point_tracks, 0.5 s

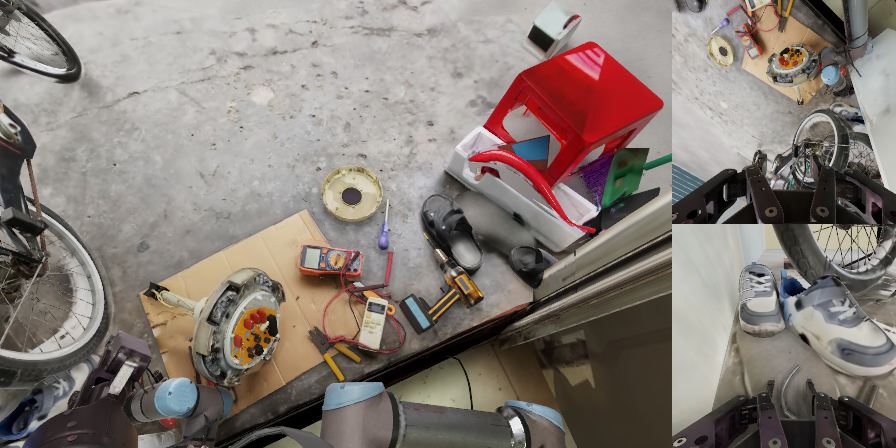R -581 491 1011, -78 38 50, -17 -89 42, 41. L -236 150 393, -42 -16 90, -53 85 -9, 57. Camera 1138, 0 -42 -91
0: (134.9, 407.9, 0.951)
1: (109.9, 427.6, 0.998)
2: (111.5, 401.8, 1.024)
10: (79.9, 456.1, 0.285)
11: (77.7, 407.3, 0.389)
12: (122.2, 339.9, 0.396)

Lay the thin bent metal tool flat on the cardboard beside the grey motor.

0: (134.6, 407.9, 0.950)
1: (110.2, 419.1, 1.006)
2: (110.8, 410.1, 1.014)
10: (79.7, 456.0, 0.285)
11: (77.5, 407.4, 0.389)
12: (122.2, 339.7, 0.396)
